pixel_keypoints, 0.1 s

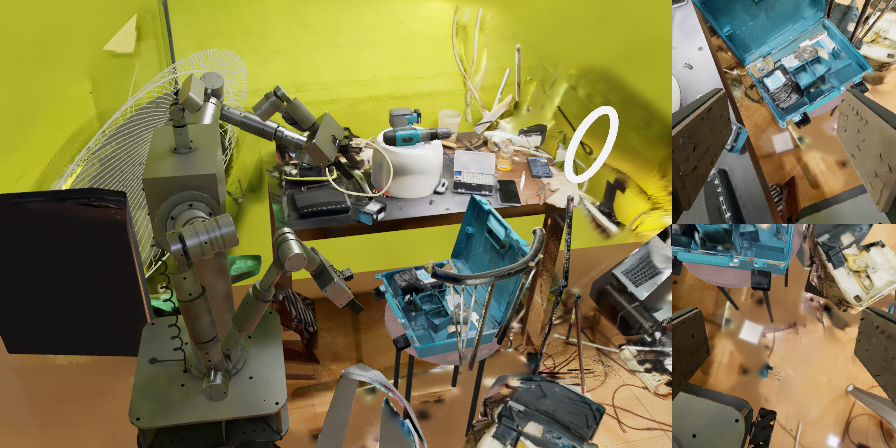R 39 195 1591, 53 54 65, 40 52 -75, 75. L 45 -160 1780, 64 65 40, -25 67 -70, 55. Camera 1376, 0 -83 -56

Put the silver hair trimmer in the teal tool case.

R490576500508596499523626502 L484395489508449494514425489
